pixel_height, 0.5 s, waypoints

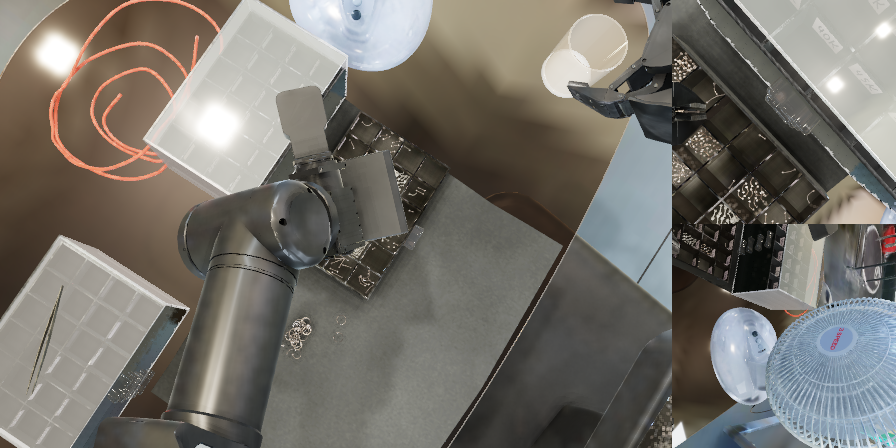R 252 742 314, -74 56 37, 42 -4 91, 105. L -16 925 165, -4 98 19, 97 0 23, 0. Camera 976, 0 99 16, 100 0 0

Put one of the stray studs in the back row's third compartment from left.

R578039234 L325197047504496500499
